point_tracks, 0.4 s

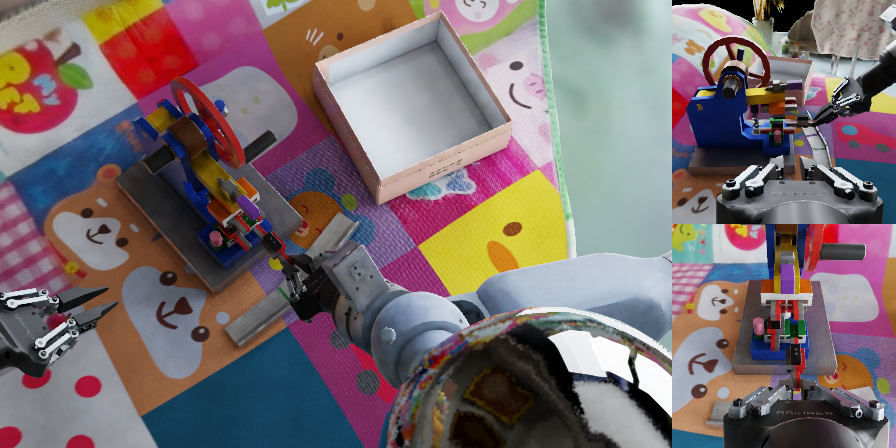R -58 46 1115, -47 -22 86, 75 -61 25, 10. L -248 80 989, 65 -30 70, 64 71 -30, 19. Camera 1113, 0 -39 -92
0: (334.4, 290.4, 1.013)
1: (278.6, 270.1, 1.112)
2: (297.5, 254.7, 1.119)
10: (3.6, 341.6, 0.905)
11: (115.0, 311.9, 0.983)
12: (94.6, 285.3, 0.995)

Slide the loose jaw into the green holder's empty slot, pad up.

0: (331.4, 287.2, 1.012)
1: (279.1, 264.4, 1.112)
2: (291.7, 254.1, 1.117)
10: (3.7, 341.4, 0.905)
11: (115.3, 311.9, 0.983)
12: (94.7, 285.1, 0.995)
